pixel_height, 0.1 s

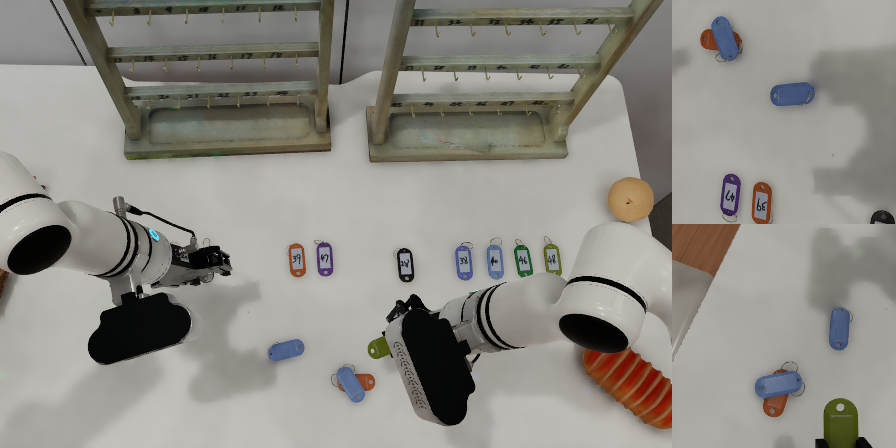R 104 749 143, -35 94 7, -37 -20 91, 21. L -122 752 224, 30 94 17, -92 33 -21, 36. Camera 866, 4 93 36, 100 -4 0

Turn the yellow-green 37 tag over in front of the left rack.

R393339140504499518495 L210282133496494482501
